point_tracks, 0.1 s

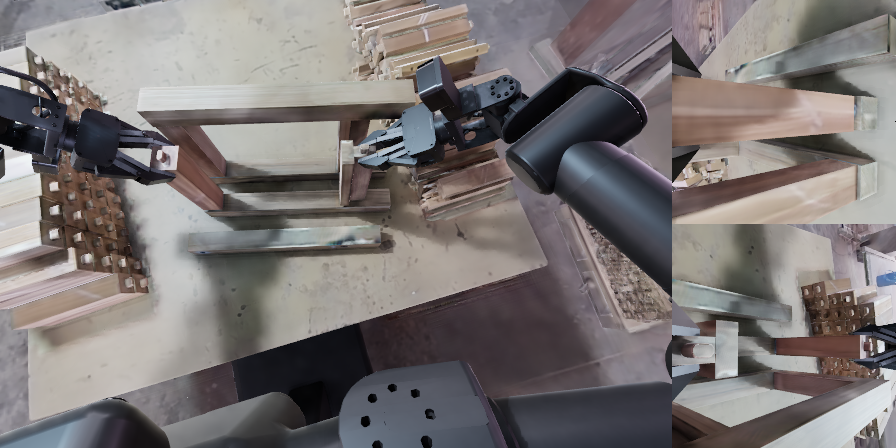R 57 -121 511, -83 18 53, -4 -96 26, 20. L -294 -107 509, 69 15 70, -4 -97 26, 45. Camera 725, 1 -25 -97
0: (437.7, 131.1, 0.448)
1: (369.1, 165.2, 0.506)
2: (367.5, 144.6, 0.517)
10: (76.3, 137.9, 0.425)
11: (169.0, 146.1, 0.517)
12: (165.2, 180.0, 0.501)

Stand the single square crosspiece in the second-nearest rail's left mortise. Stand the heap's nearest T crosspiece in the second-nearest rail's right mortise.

0: (437.1, 132.3, 0.451)
1: (368.5, 160.8, 0.512)
2: (367.7, 150.5, 0.517)
10: (78.6, 138.8, 0.427)
11: (169.1, 158.2, 0.514)
12: (168.0, 168.6, 0.509)
